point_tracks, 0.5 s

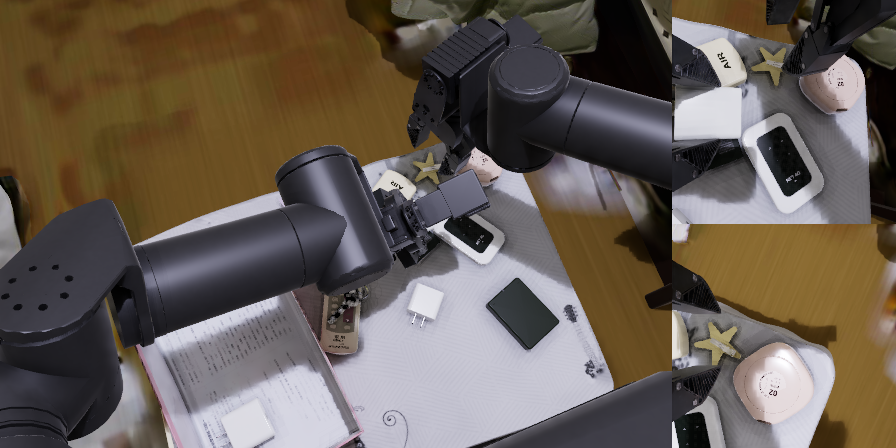R 145 -99 927, 0 30 95, 65 73 -23, 49. L 101 -3 912, 27 -7 96, 43 90 -5, 47. Camera 905, 0 -30 -95
0: (451.2, 117.4, 0.813)
1: (420.5, 139.0, 0.935)
2: (453.0, 172.6, 0.919)
10: (391.7, 228.8, 0.797)
11: (417.8, 243.6, 0.910)
12: (397.3, 200.7, 0.914)

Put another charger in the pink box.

0: (451.2, 117.6, 0.813)
1: (420.5, 139.1, 0.935)
2: (453.0, 172.6, 0.920)
10: (395.8, 218.4, 0.756)
11: (420.6, 228.9, 0.870)
12: (404.7, 196.3, 0.872)
